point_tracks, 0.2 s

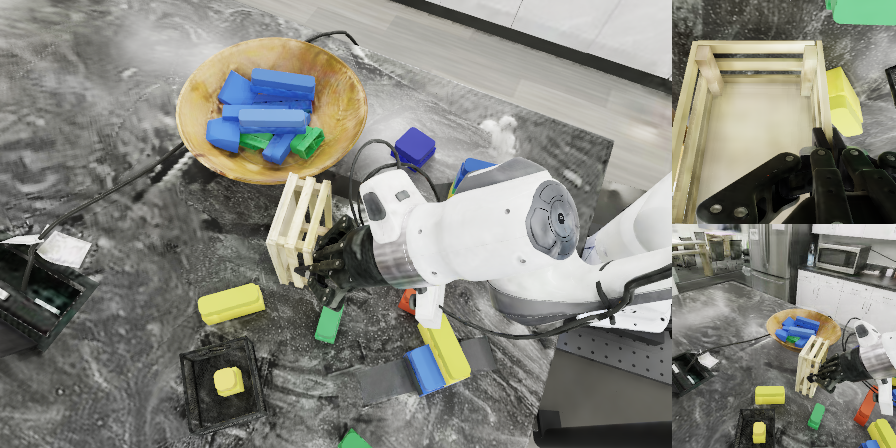R -43 62 608, -67 19 72, -23 87 -44, 6. Camera 697, 1 -45 -89
0: (366.8, 256.6, 0.522)
1: (308.1, 259.3, 0.614)
2: (303.3, 276.2, 0.603)

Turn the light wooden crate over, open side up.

0: (367.8, 254.0, 0.515)
1: (307.8, 259.1, 0.606)
2: (304.0, 272.3, 0.597)
